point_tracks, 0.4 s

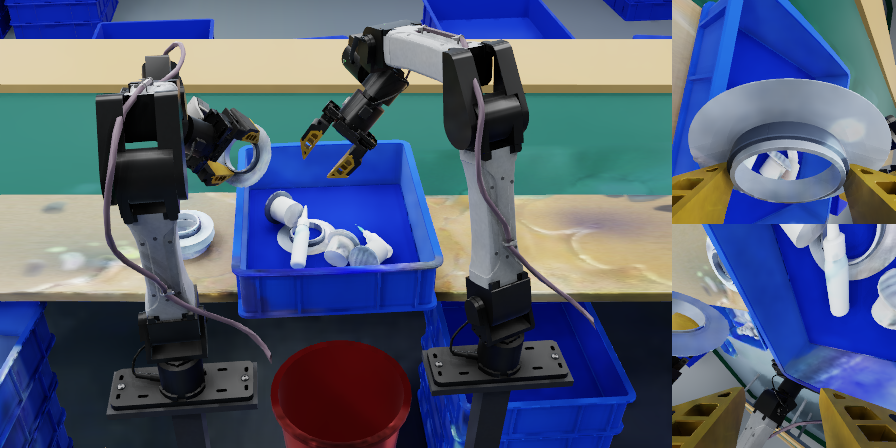R -26 -102 1261, -63 73 26, 78 62 12, 45. L -164 -117 1284, 58 20 79, 62 -73 -27, 65. Camera 857, 0 -81 -59
0: (366.4, 106.0, 1.229)
1: (304.8, 149.6, 1.257)
2: (335.4, 174.4, 1.265)
10: (186.4, 133.6, 1.189)
11: (253.9, 135.1, 1.272)
12: (224.1, 173.6, 1.295)

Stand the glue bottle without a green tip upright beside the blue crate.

0: (303.4, 126.1, 1.222)
1: (281.5, 186.6, 1.293)
2: (318.9, 192.0, 1.287)
10: (167.3, 121.4, 1.219)
11: (219.8, 152.8, 1.318)
12: (187.0, 187.1, 1.294)
